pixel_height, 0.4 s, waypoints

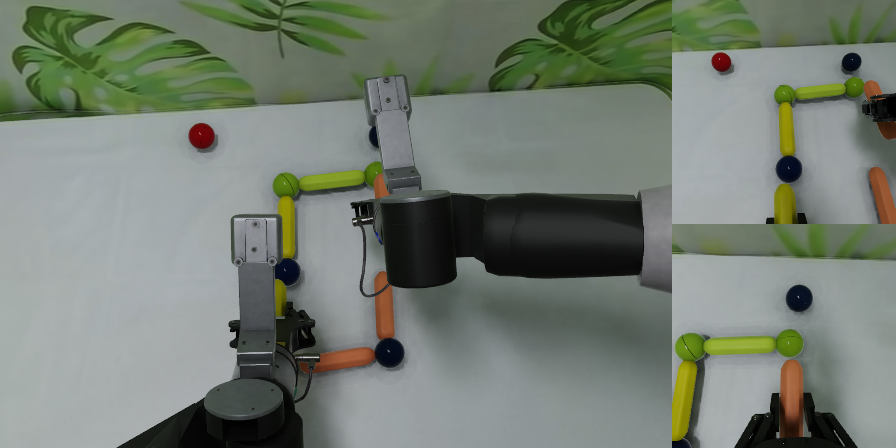R 60 764 380, -4 85 52, 100 -1 9, 22. L -67 764 245, -1 78 63, 100 0 3, 21. Camera 830, 0 91 42, 100 0 0

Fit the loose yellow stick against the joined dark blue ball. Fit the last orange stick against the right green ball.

R381208061499506501493 L283313064500499500494
